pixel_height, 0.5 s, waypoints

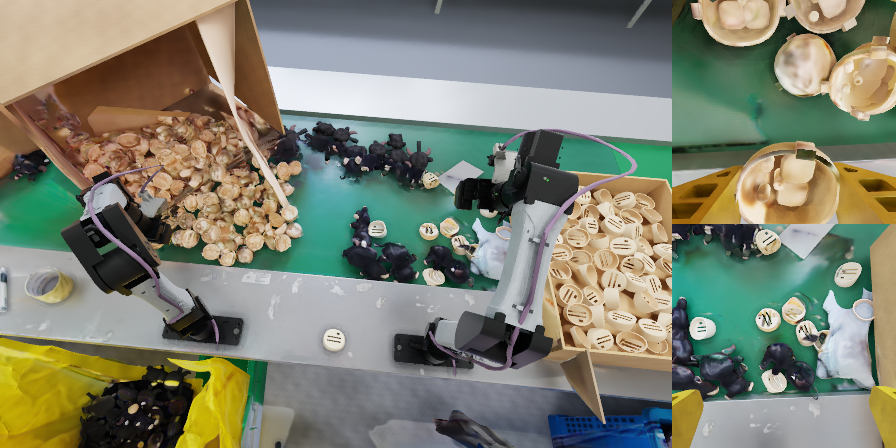R 345 631 411, 6 88 47, 99 -1 -11, 94. L -485 875 429, 3 100 6, 99 -2 -10, 47. Camera 939, 2 88 48, 100 -2 0

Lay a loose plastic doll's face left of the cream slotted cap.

R486201308 L153236080504499502456
